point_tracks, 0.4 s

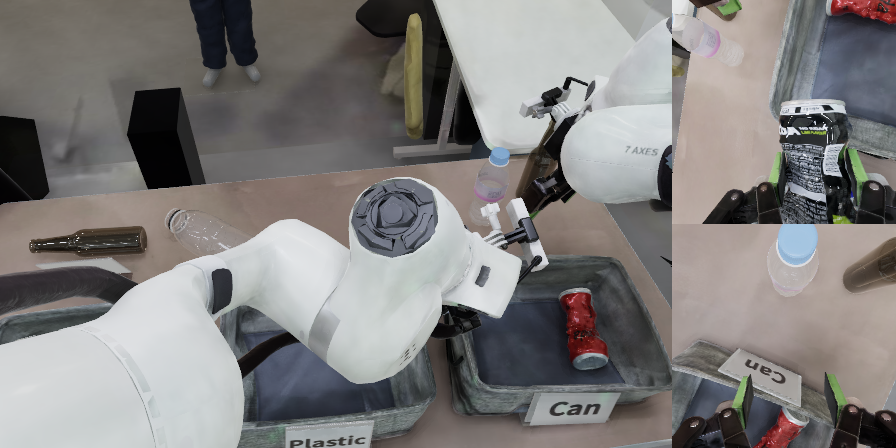R 328 -31 806, -9 45 89, 87 -39 28, 68. L 164 91 711, 35 28 89, 35 85 -40, 55. Camera 748, 0 -66 -75
0: (585.6, 161.1, 0.699)
1: (524.1, 215.0, 0.793)
2: (567.0, 193.5, 0.818)
10: (440.2, 272.7, 0.604)
11: (467.3, 314.7, 0.696)
12: (443.4, 266.0, 0.726)

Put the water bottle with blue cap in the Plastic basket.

0: (575.4, 121.3, 0.714)
1: (515.2, 183.4, 0.799)
2: (547.7, 157.8, 0.837)
10: (495.2, 270.6, 0.613)
11: (504.9, 296.7, 0.716)
12: (491.8, 275.0, 0.729)
